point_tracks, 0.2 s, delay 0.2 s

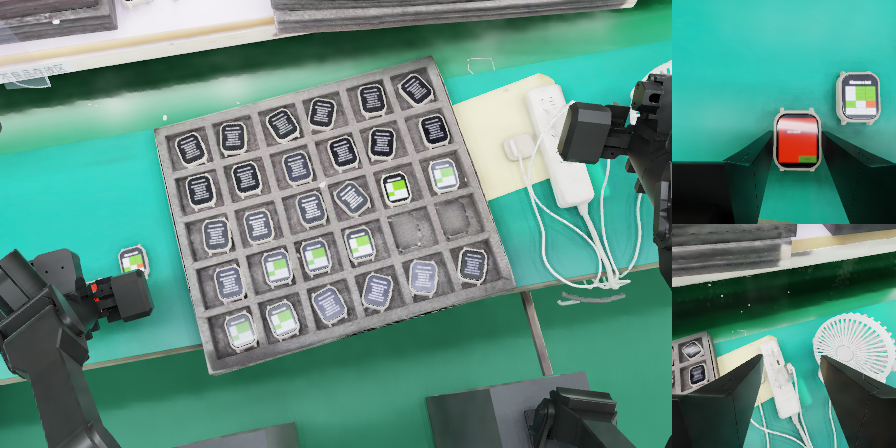R 343 -126 799, 11 -56 82, 99 12 -5, 43. L -343 105 979, -12 -12 99, 96 -26 8, 35. Camera 1012, 0 -26 -97
0: (665.8, 165.1, 0.701)
1: (608.3, 110.2, 0.801)
2: (664.5, 116.4, 0.798)
10: (68.0, 320.8, 0.861)
11: (109.7, 293.5, 0.982)
12: (71.0, 304.2, 0.977)

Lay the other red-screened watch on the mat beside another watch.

0: (665.9, 165.0, 0.701)
1: (608.0, 110.0, 0.801)
2: (665.1, 116.3, 0.798)
10: (70.7, 321.8, 0.870)
11: (109.5, 295.3, 0.990)
12: (75.8, 304.6, 0.986)
